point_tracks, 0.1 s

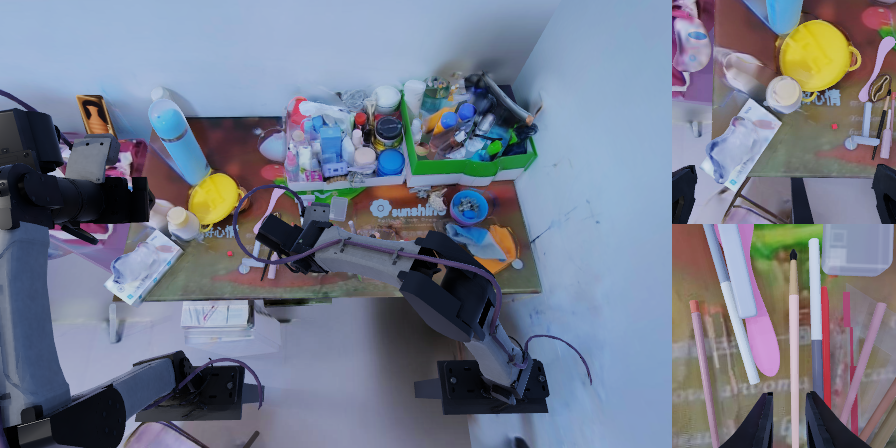R -49 46 873, 2 -7 100, 100 10 -2, 16. L -354 -38 617, -3 -5 100, 100 -3 3, 90. Camera 854, 0 -42 -91
0: (310.0, 251.0, 0.753)
1: (307.1, 242.8, 0.873)
2: (322.5, 244.3, 0.872)
10: (71.7, 200.3, 0.497)
11: (154.6, 200.2, 0.618)
12: (87.0, 201.9, 0.615)

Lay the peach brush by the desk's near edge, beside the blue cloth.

0: (310.4, 252.6, 0.756)
1: (309.6, 244.1, 0.877)
2: (324.5, 245.3, 0.875)
